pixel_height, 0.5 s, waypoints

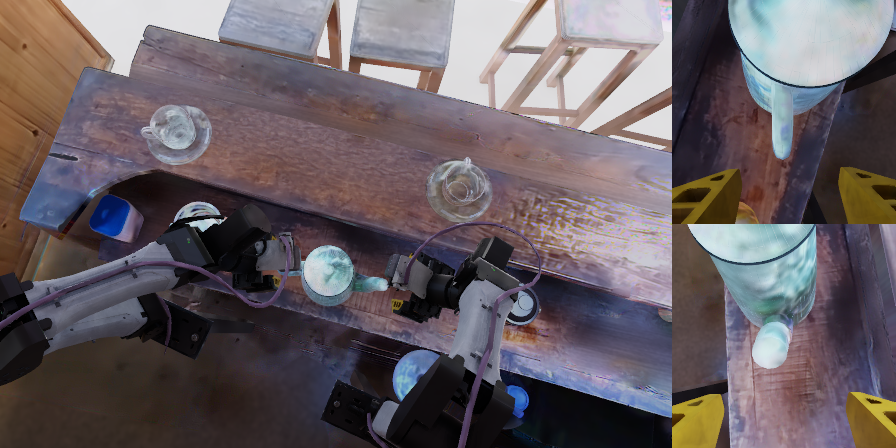R 130 917 94, -56 80 19, 34 1 94, 66. L -122 917 132, 47 89 0, 8 -4 -100, 54. Camera 1121, 0 97 23, 100 0 0

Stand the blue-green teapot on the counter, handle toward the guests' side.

R401287206497500503499 L277262203505498497499
